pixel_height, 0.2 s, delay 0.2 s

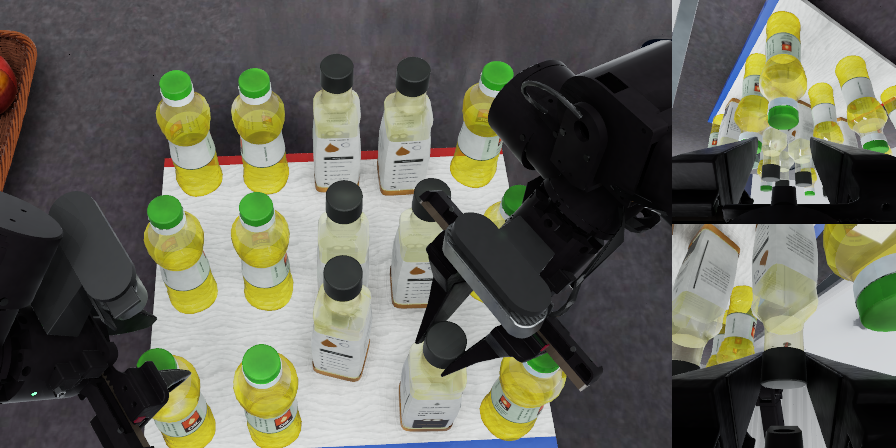R 79 560 222, -53 77 -34, 56 2 -83, 29. L -126 539 213, 48 81 34, -57 0 82, 49. Camera 760, 0 86 51, 100 0 0

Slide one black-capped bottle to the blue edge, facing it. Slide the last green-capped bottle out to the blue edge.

R442356204497499502487 L158350221500500500501
